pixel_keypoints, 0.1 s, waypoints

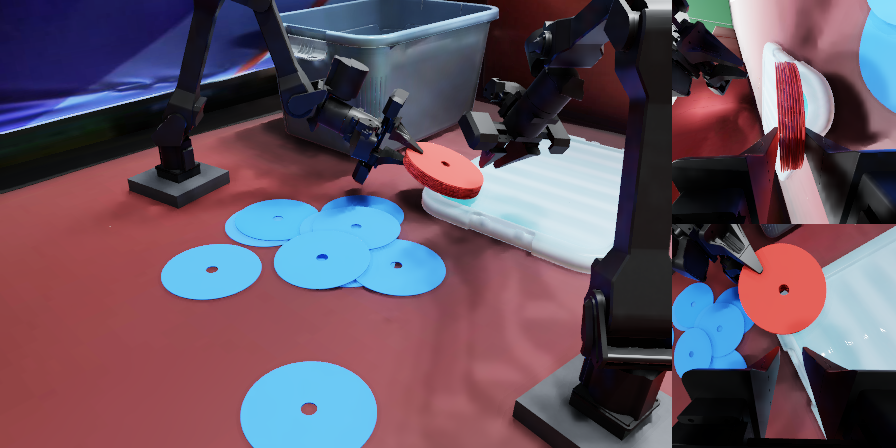R 260 -103 949, -32 55 77, 92 -1 40, 26. L 147 -129 1065, 89 46 -4, -37 75 54, 20. Camera 499, 0 -87 -49

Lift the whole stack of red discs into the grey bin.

R697333500644408501664409499 L523291462578344458584330467
